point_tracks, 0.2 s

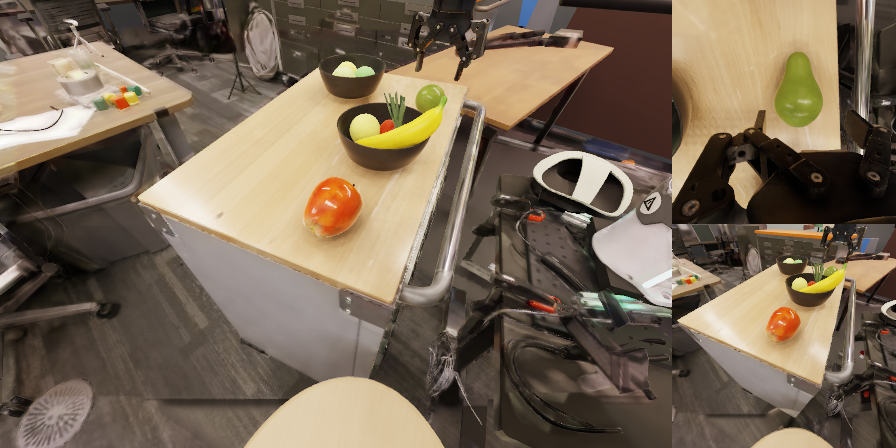R 218 -321 586, 1 67 74, 80 44 -41, 84. Camera 310, -1 -67 -75
0: (453.5, 5.6, 0.497)
1: (414.2, 70.8, 0.607)
2: (460.0, 81.2, 0.565)

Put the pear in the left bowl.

0: (453.0, 6.7, 0.498)
1: (413.7, 71.5, 0.609)
2: (459.5, 82.0, 0.566)
